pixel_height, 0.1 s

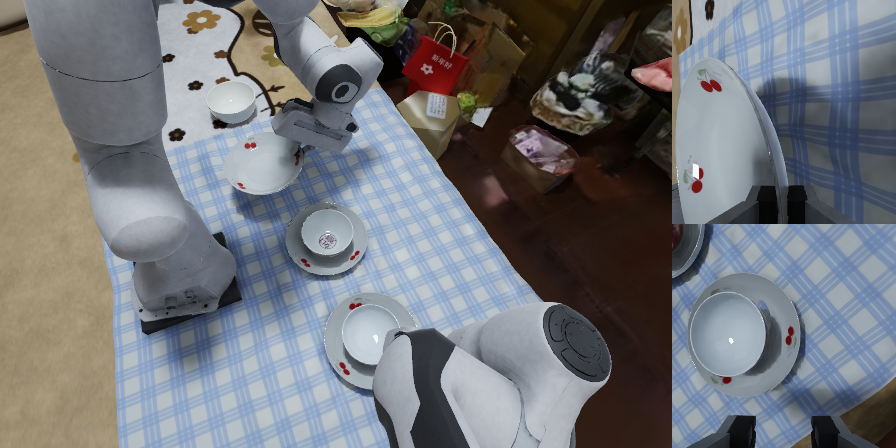R 154 606 93, -22 97 6, 93 23 -30, 31. L -91 673 600, -58 77 -27, 72 64 27, 5. Camera 774, 0 86 51, 100 0 0

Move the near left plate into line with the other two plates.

R434369167500500500499 L296150100502501506495
